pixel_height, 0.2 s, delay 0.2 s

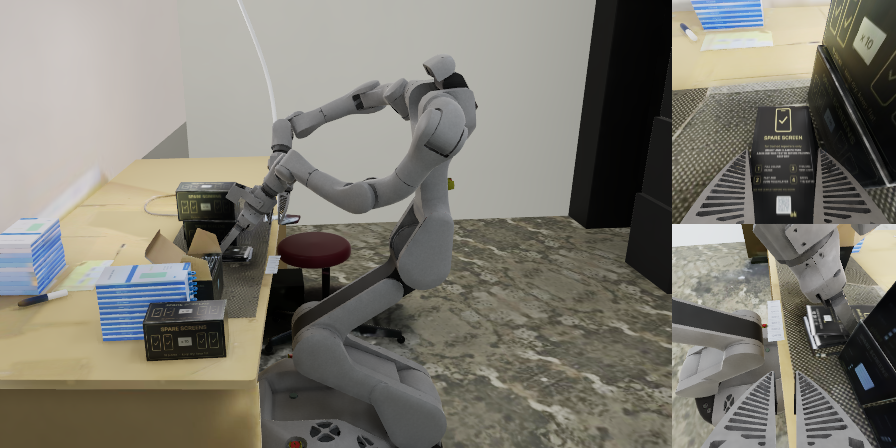R -207 739 2066, -6 77 -64, -100 0 8, 24. L -362 779 1921, -63 78 2, 5 2 100, 84. Base. Camera 823, 0 34 94, 100 0 0

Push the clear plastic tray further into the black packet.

R275220084500500500501 L222247044500500500513 B500500500
